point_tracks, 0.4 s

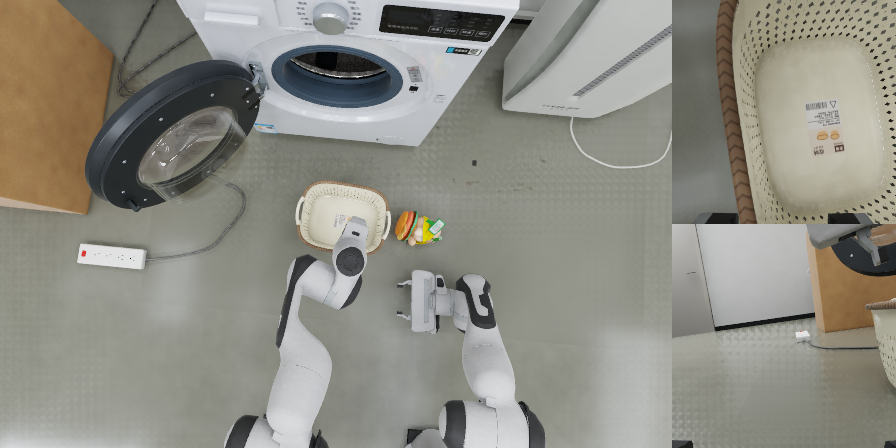R 215 252 1333, -99 -3 12, 6 -97 24, 78. L 36 72 1236, 1 -7 100, 32 -94 -6, 37. Camera 1452, 0 -10 -99
0: (437.3, 301.5, 1.319)
1: (400.1, 314.6, 1.321)
2: (400.7, 284.8, 1.345)
10: (348.6, 252.7, 1.116)
11: (350.6, 238.7, 1.234)
12: (344.6, 255.9, 1.238)

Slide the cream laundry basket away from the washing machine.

0: (434.3, 297.5, 1.348)
1: (397.7, 309.0, 1.345)
2: (399.6, 279.7, 1.360)
10: (341.8, 254.6, 1.112)
11: (343.5, 241.2, 1.231)
12: (339.7, 259.9, 1.233)
